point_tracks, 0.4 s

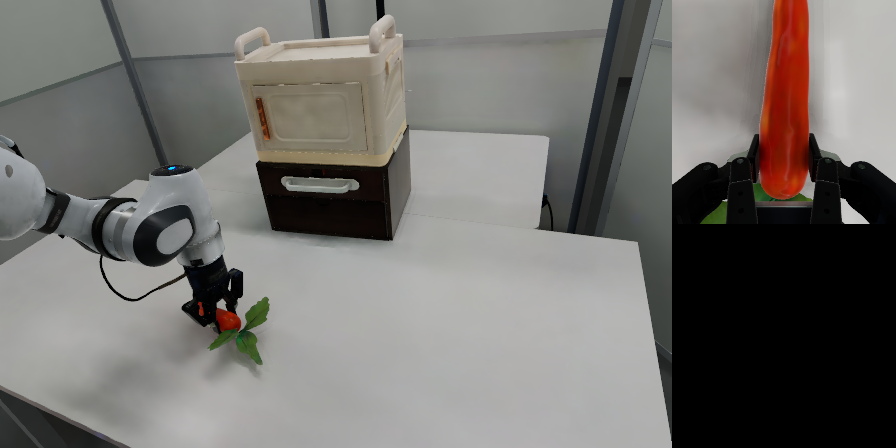R -232 203 908, 13 85 52, 59 -48 64, 43. Camera 667, -13 -83 -55
0: (208.7, 276.1, 0.846)
1: (213.2, 330.9, 0.888)
2: (236.0, 312.0, 0.928)

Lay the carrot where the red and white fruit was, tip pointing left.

0: (212.2, 279.3, 0.854)
1: (224.5, 326.0, 0.912)
2: (232.4, 319.0, 0.927)
